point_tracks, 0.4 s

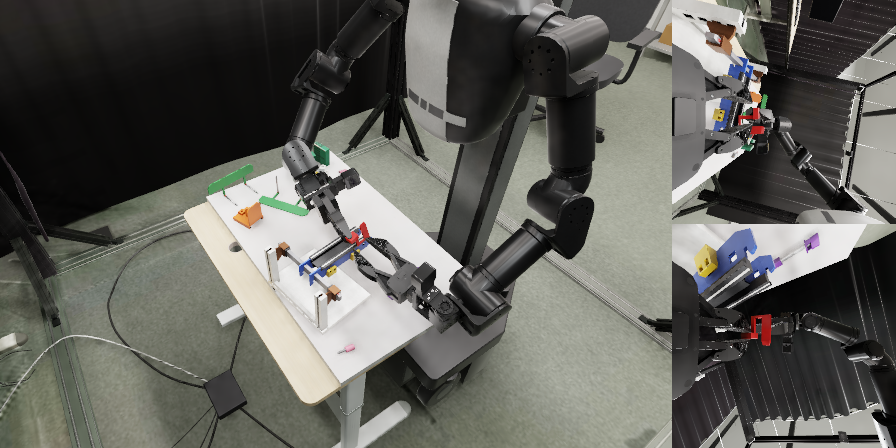R 33 33 1085, 42 57 -70, -27 -66 -70, 12. L 65 56 1068, -67 -58 46, 73 -62 29, 38. Camera 964, 0 -72 -70
0: (329.5, 210.7, 1.170)
1: (350.8, 241.5, 1.097)
2: (347.6, 233.3, 1.074)
10: (398.7, 278.0, 1.013)
11: (370.9, 239.3, 1.076)
12: (354.0, 254.3, 1.059)

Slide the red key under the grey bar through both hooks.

0: (328.5, 210.6, 1.168)
1: (349.2, 240.0, 1.091)
2: (347.2, 234.8, 1.077)
10: (400.2, 278.9, 1.010)
11: (372.1, 240.3, 1.074)
12: (355.1, 255.5, 1.057)
